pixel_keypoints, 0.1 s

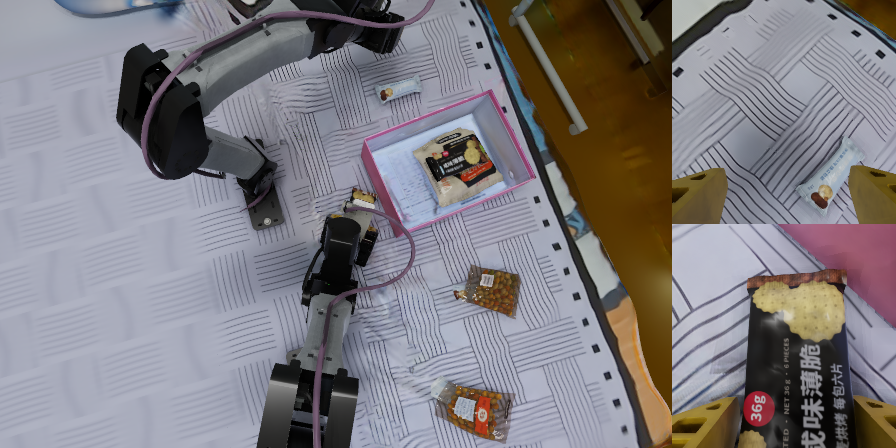R 37 2 809, 22 -51 83, 95 32 -5, 56. L 74 -373 690, 40 -43 81, 87 46 -18, 62. Camera 804, 0 -16 -99

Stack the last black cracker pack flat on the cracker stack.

R506550505501497507531511506 L516200500560214499519188501
